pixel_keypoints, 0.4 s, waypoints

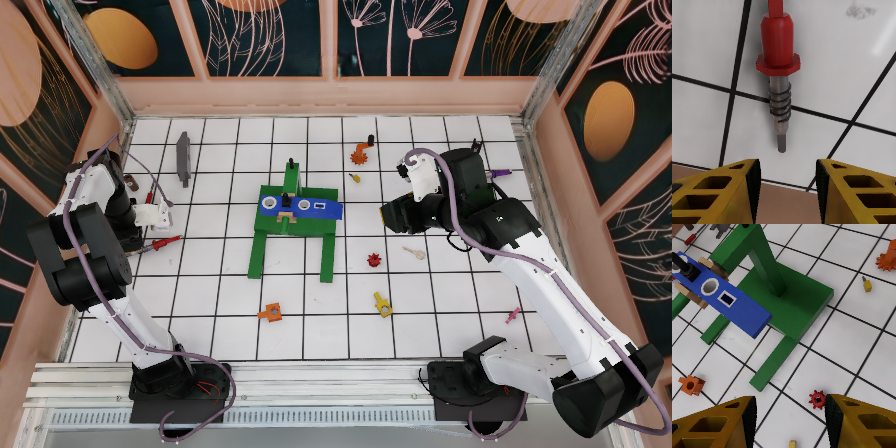R 109 -32 822, -56 -10 82, 78 -38 49, 37. L -467 36 1002, -16 53 83, 33 82 -47, 29. Camera 967, 1 -49 -87

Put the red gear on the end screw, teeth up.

R606482500546484498569466502 L288497549303554541300519547
